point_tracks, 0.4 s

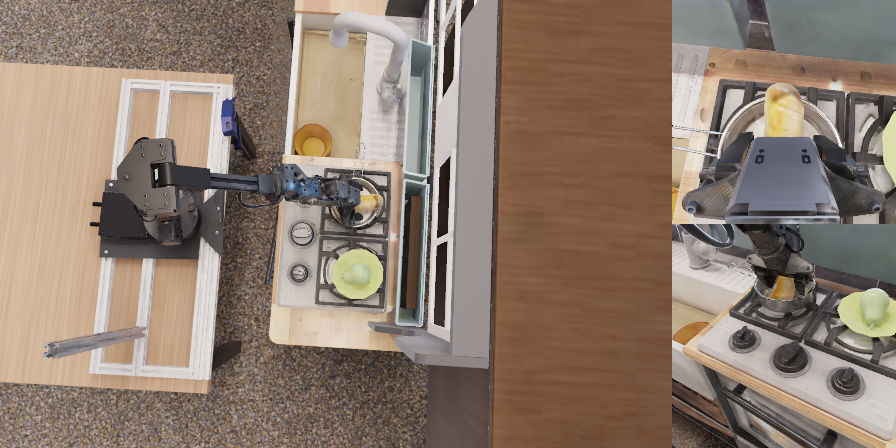R 38 -40 996, 50 10 86, 4 99 -14, 49. Camera 1033, 0 -13 -99
0: (323.2, 193.8, 0.893)
1: (354.9, 186.0, 1.001)
2: (356.4, 220.8, 0.991)

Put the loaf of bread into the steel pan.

0: (315.1, 189.9, 0.864)
1: (348.0, 182.3, 0.973)
2: (349.6, 218.5, 0.963)
